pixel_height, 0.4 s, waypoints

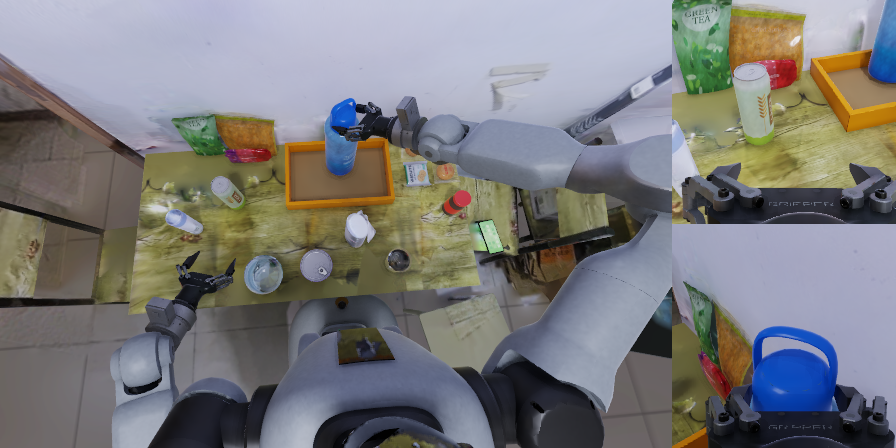R 19 670 486, -73 45 52, 58 0 81, 76. L -326 766 114, 14 59 80, 98 2 -19, 102. Camera 957, 0 97 26, 100 -1 0

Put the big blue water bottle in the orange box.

R342119281500500499473
